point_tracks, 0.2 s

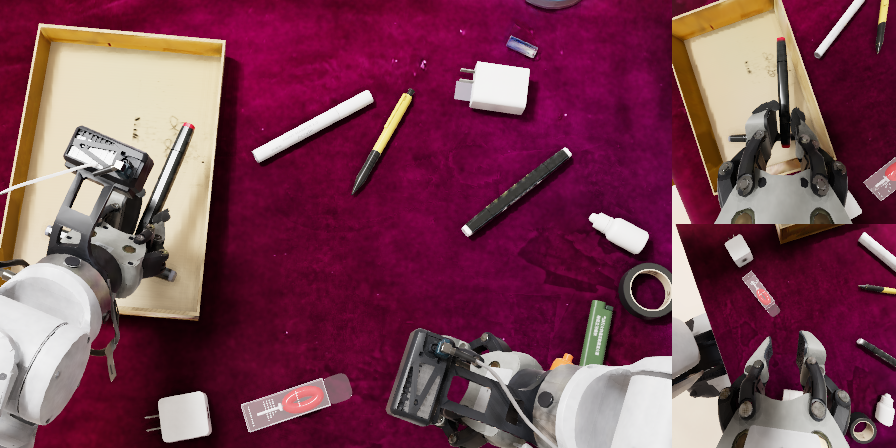R 82 141 794, -64 -4 77, 33 -92 23, 35. L -189 -7 868, 24 -44 87, 93 37 -7, 14. Camera 911, 0 -24 -97
0: (531.9, 404.1, 0.702)
1: (416.1, 407.0, 0.788)
2: (434.1, 350.0, 0.800)
10: (89.6, 275.3, 0.764)
11: (163.3, 223.0, 0.867)
12: (132.0, 210.4, 0.869)

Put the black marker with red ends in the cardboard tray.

0: (532.0, 403.9, 0.702)
1: (416.1, 406.9, 0.788)
2: (434.1, 349.8, 0.800)
10: (91.0, 257.4, 0.784)
11: (156.0, 204.7, 0.887)
12: (138.1, 198.1, 0.888)
